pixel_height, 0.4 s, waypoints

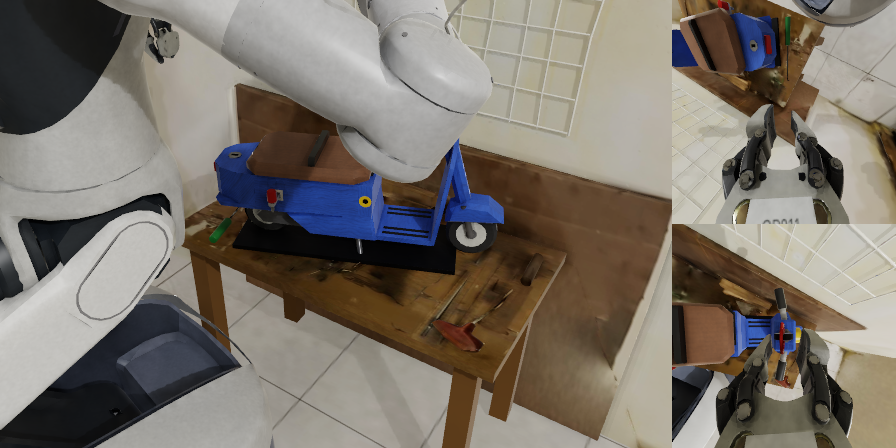R 162 353 951, 34 73 59, 94 -28 -20, 34. L -324 372 1139, 38 90 -22, -89 42 19, 20. Camera 684, 0 55 84, 100 0 0

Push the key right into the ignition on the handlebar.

R431073361506498498501 L165057312500500500499
